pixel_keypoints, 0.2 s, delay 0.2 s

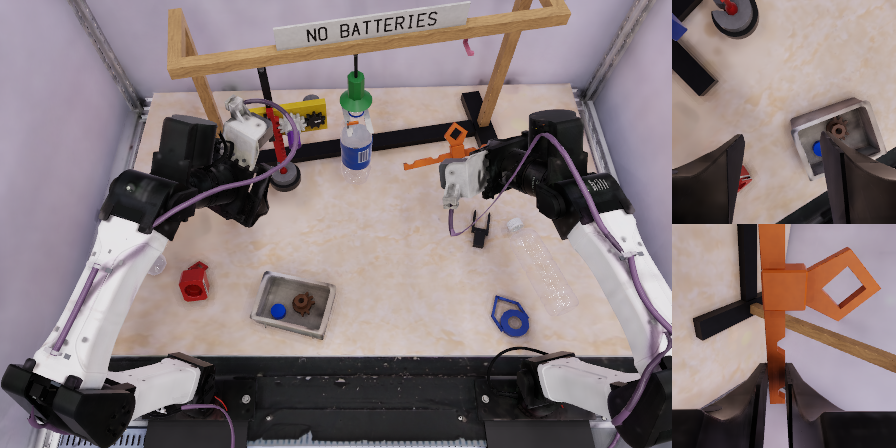R 266 -129 835, -37 -34 87, -19 -88 -43, 12. L -141 -44 811, 42 -17 89, 83 48 -30, 55. Camera 960, -4 -49 -87

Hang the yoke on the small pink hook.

R725352482672316464674299464 L368475500432475501400446499
